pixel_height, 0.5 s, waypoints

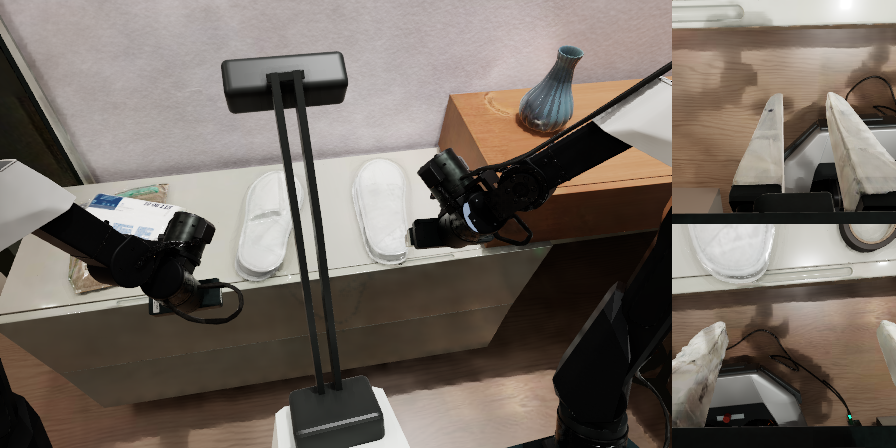R 180 582 454, -5 88 47, 99 0 10, 97. L -236 661 370, -5 95 32, 99 -1 17, 28. Camera 987, 0 77 64, 100 0 0

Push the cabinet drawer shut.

R440239405501500501501 L155324375514506502532
